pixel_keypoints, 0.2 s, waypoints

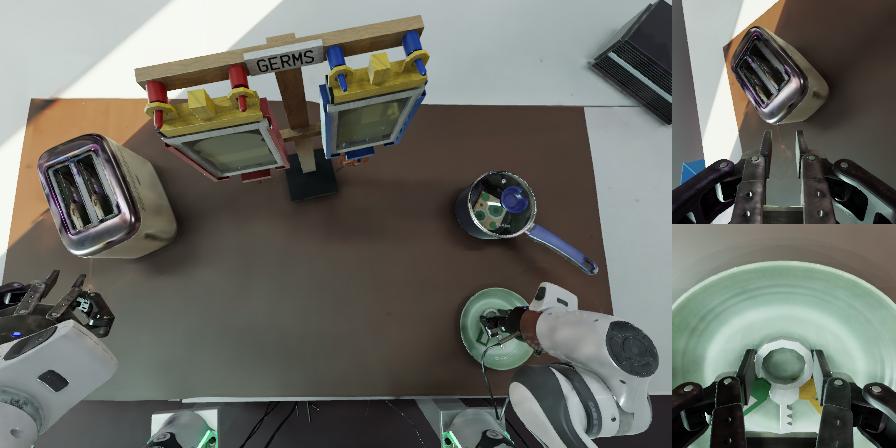R 403 239 724, -3 20 98, 95 -31 9, 47. L -364 79 380, -43 -36 83, 79 30 53, 24. Camera 763, 2 -15 -99

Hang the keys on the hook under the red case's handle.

R707657393663647414673641409 L186682498250591496212583502
